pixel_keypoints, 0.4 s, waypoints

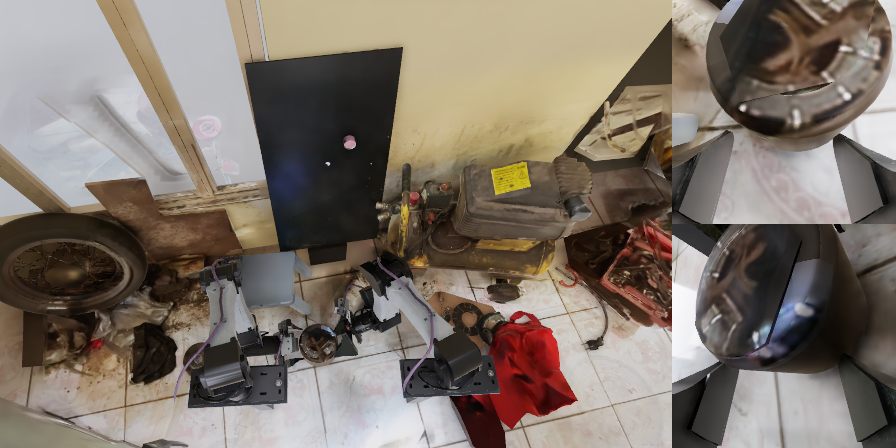R 0 386 1334, -90 40 18, -4 -48 88, 87. L -116 390 1333, 91 5 42, 11 94 -34, 87. Camera 1413, 1 -46 -89

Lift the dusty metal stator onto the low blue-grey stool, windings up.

R531650504499688503496651501 L430684502467700504464654497
